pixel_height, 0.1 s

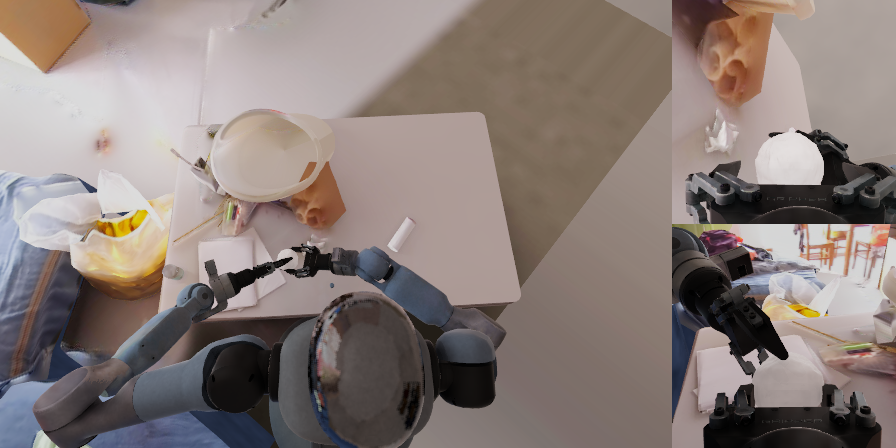R -160 1086 259, -90 42 14, 16 1 99, 61. L -147 1077 261, 84 27 47, 37 -92 -13, 103. Camera 1218, 0 94 33, 100 0 0

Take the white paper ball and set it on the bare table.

R290262130500500499459 L280263146499500501500
